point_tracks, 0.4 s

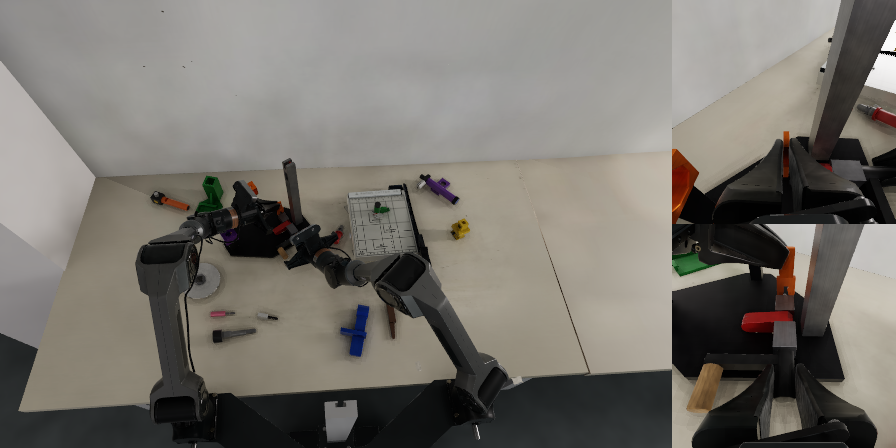R -101 48 1148, -49 -32 81, 82 -49 30, 17. L -177 -52 1148, 72 -25 65, 61 67 -42, 4. Camera 992, 0 -53 -85
0: (320.2, 257.1, 1.051)
1: (295.4, 243.9, 1.142)
2: (306.3, 237.5, 1.153)
10: (237.6, 215.7, 1.070)
11: (276.7, 208.5, 1.143)
12: (272.0, 203.1, 1.154)

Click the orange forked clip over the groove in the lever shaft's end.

0: (320.2, 257.1, 1.051)
1: (297.9, 242.4, 1.145)
2: (303.8, 238.9, 1.151)
10: (238.4, 217.3, 1.069)
11: (277.1, 209.6, 1.143)
12: (273.2, 205.1, 1.152)
